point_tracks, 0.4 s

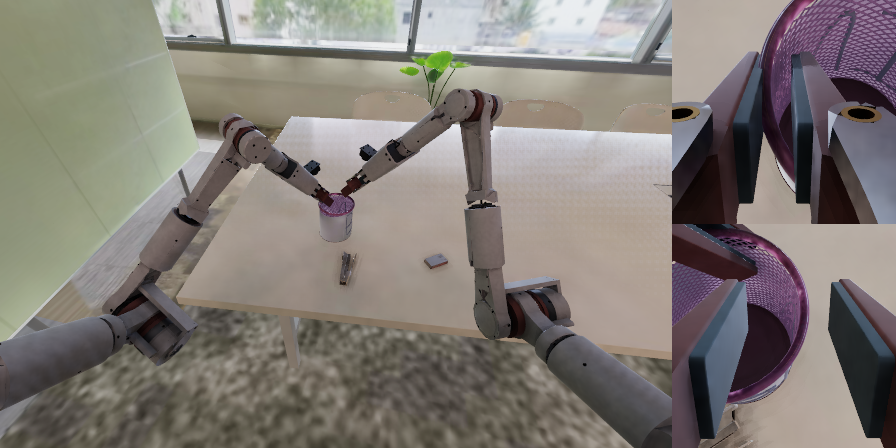R 39 -87 705, -46 29 84, 70 -46 55, 31. L -26 -62 746, 45 30 84, 71 45 -54, 9. Base. Head 0 40. Camera 569, 0 -77 -64
0: (381.4, 165.3, 0.604)
1: (344.7, 192.4, 0.691)
2: (358.8, 184.1, 0.719)
10: (300.0, 179.8, 0.645)
11: (329.9, 202.3, 0.738)
12: (322.1, 197.6, 0.754)
base: (0.000, 0.000, 0.000)
head: (0.000, 0.700)

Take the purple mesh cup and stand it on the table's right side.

0: (374.9, 176.6, 0.641)
1: (341.1, 201.1, 0.727)
2: (354.7, 193.0, 0.755)
10: (300.0, 179.9, 0.645)
11: (328.7, 201.6, 0.740)
12: (323.4, 198.4, 0.751)
base: (0.000, 0.000, -0.001)
head: (0.000, 0.699)
